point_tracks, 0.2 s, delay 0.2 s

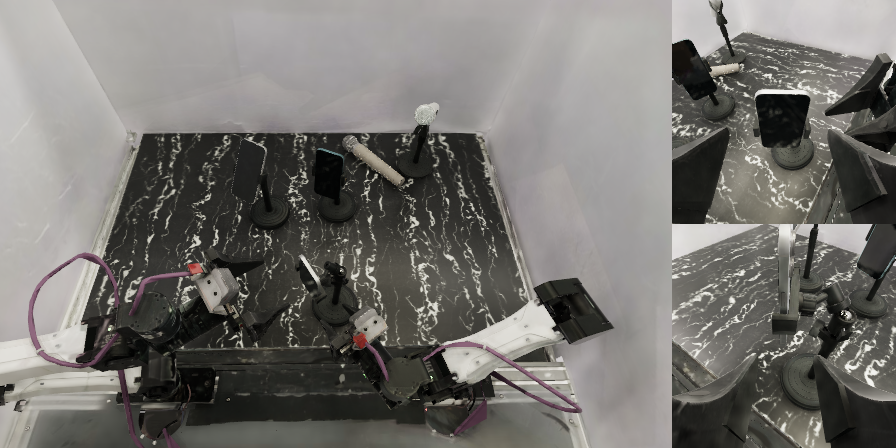R -1 181 773, -60 -68 43, 80 -52 30, 51. L -117 105 691, 83 -46 31, 55 75 -37, 90. Camera 939, 2 -54 -84
0: (374.7, 367.3, 0.721)
1: (320.9, 327.2, 0.762)
2: (350.1, 305.8, 0.784)
10: (205.4, 320.5, 0.654)
11: (285.1, 310.0, 0.671)
12: (254.6, 259.5, 0.711)

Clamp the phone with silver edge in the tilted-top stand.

done
